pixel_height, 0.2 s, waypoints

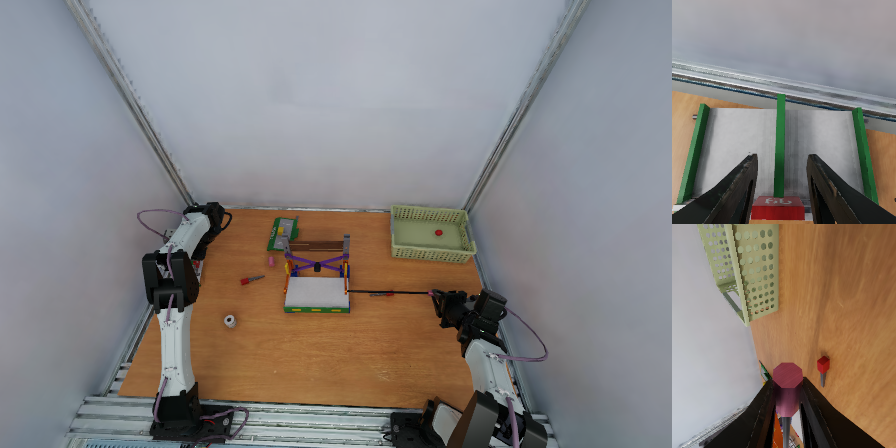R 297 773 363, -26 54 80, -3 82 -57, 16. L -520 820 527, -71 70 -10, -15 0 99, 35. Camera 895, 0 77 63, 100 0 0

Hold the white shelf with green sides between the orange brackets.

R435294122500500500484 L184257067500500500499
